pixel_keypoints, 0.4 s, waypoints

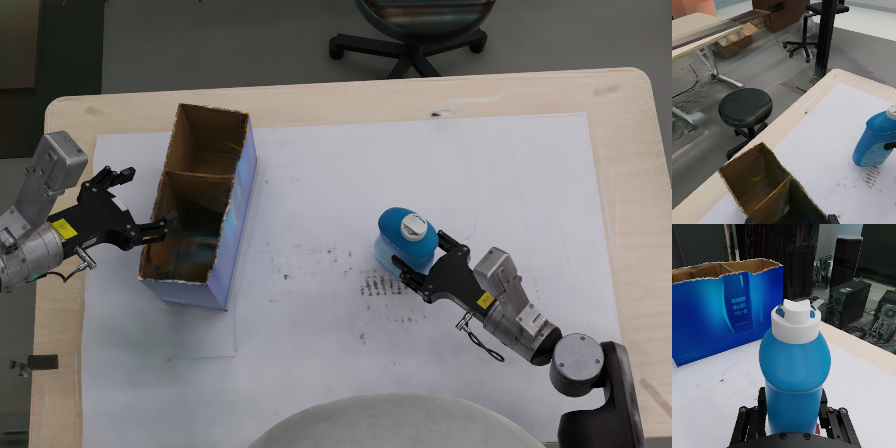R 107 37 1091, -73 -55 41, 67 -71 23, 45. L -224 -29 945, 59 -36 73, 69 69 -22, 69. Camera 1169, 0 -32 -95

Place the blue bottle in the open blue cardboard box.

R636602485568519492578505482 L327534502430507497377432497
